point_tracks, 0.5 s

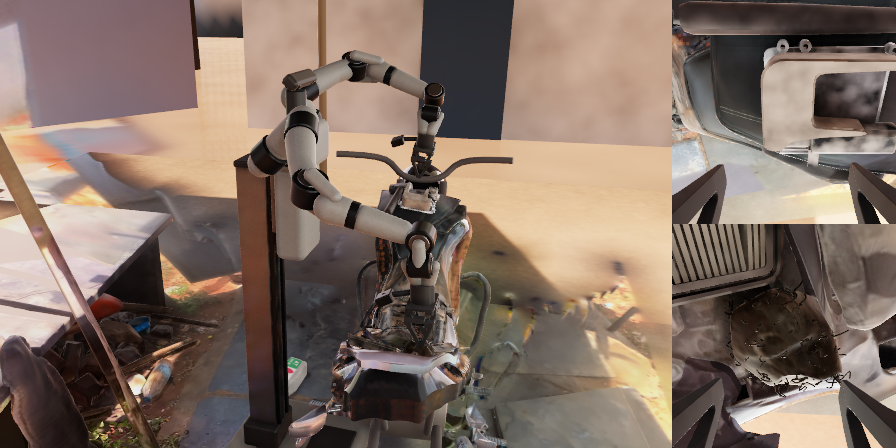R 205 264 1417, 5 96 27, 28 -27 92, 66. L 281 -178 1995, -8 86 50, 24 -47 85, 71. Base. Camera 1674, 0 -94 -34
0: (422.3, 288.5, 1.384)
1: (419.8, 344.2, 1.377)
2: (425.3, 327.9, 1.456)
10: (426.1, 136.9, 1.935)
11: (422.0, 165.3, 2.033)
12: (418.6, 176.1, 1.957)
base: (0.000, 0.000, 0.000)

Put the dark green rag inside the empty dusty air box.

0: (421.4, 301.7, 1.393)
1: (419.9, 352.9, 1.406)
2: (423.1, 343.3, 1.450)
10: (426.1, 137.0, 1.935)
11: (422.1, 165.3, 2.034)
12: (418.6, 176.2, 1.956)
